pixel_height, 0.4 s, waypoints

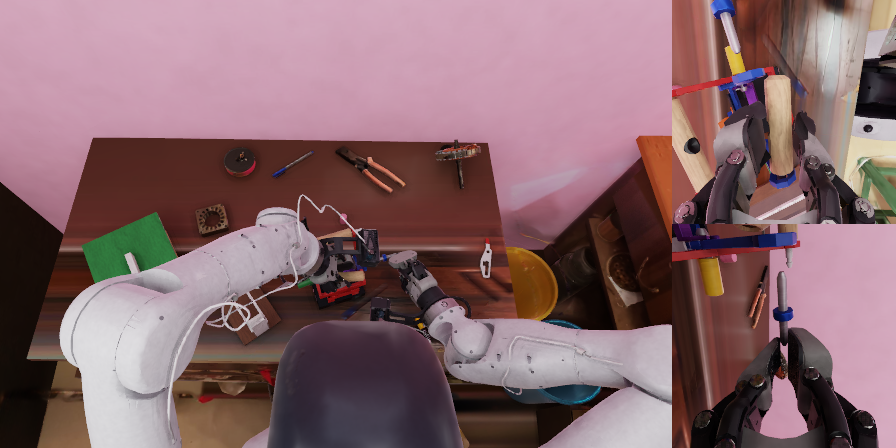R 146 920 378, -46 27 85, -5 -96 28, 5. L 30 920 335, 49 87 7, 5 5 -100, 21. Camera 1111, 1 90 45, 100 -1 0

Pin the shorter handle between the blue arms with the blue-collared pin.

R398258192500500500495 L344276192496500500479
